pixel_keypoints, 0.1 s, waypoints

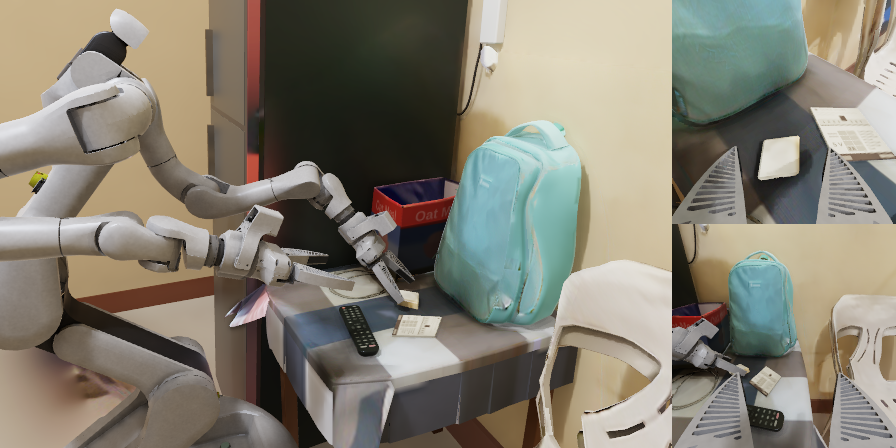R -1 94 1032, 87 19 46, 39 32 -86, 119. L 183 172 1385, 63 78 3, -34 32 -88, 112. Camera 678, 0 -94 -34

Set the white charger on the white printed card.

R445557500488552498513591503 L543553504564622502576588507
